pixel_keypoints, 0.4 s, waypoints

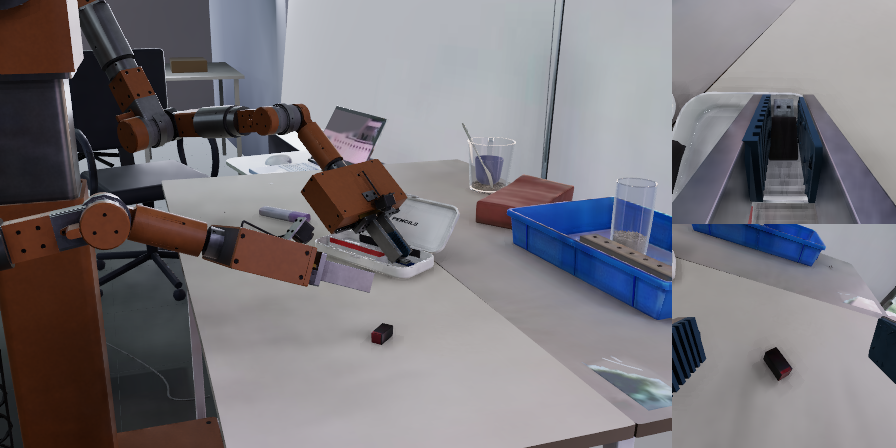R 10 64 829, 90 26 36, 37 2 -93, 88. L 96 42 1064, 56 77 -30, -68 22 -70, 14. Camera 401, 0 -95 -30

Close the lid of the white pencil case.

R418546499 L518453500552545496570535503
